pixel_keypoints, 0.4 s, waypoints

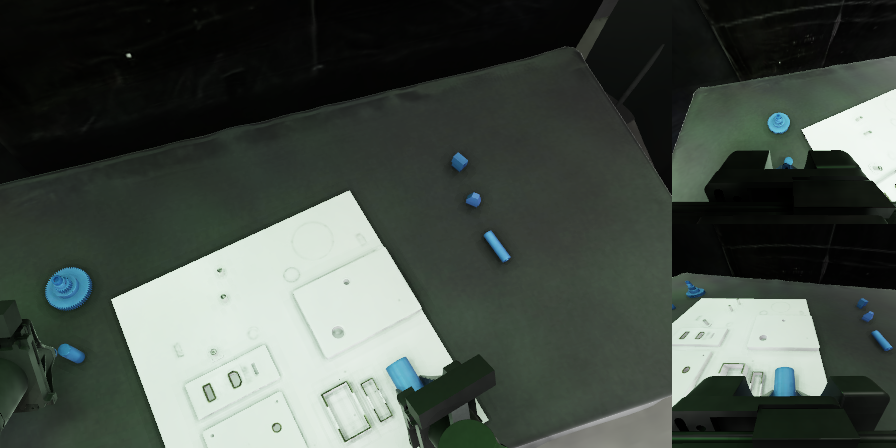R 100 217 725, -43 -47 77, 88 -43 22, 33. L -352 162 672, -8 -42 90, 100 -6 6, 10. Camera 772, 1 -43 -90

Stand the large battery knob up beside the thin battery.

R632856500561760501590735499 L171793521228686519206688520
